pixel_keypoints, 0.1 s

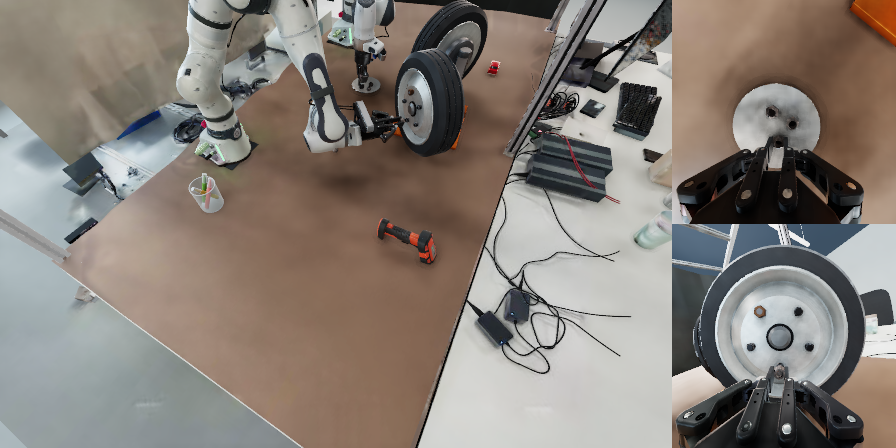R 232 -376 1114, 95 -26 15, 30 90 -31, 20. L 122 -677 1467, 1 56 83, 21 81 -55, 20. Camera 863, -2 -56 -83

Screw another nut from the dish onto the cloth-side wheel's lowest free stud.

R533358502563345499565351505 L526248487526288491525285484
